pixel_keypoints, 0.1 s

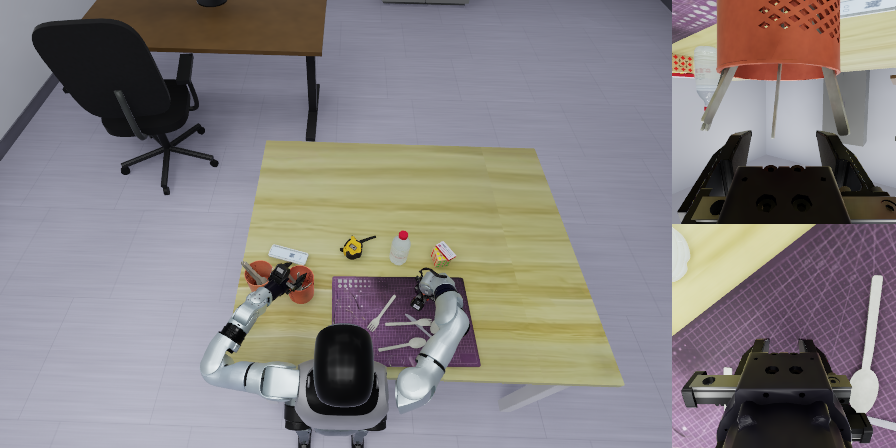R 282 227 1238, 3 36 93, 82 53 -23, 29. L -119 140 1149, 56 -44 70, -80 -49 33, 55. Camera 1184, 1 -57 -82

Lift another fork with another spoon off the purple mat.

R605597498590601499606617495 L434602500451558501472580499
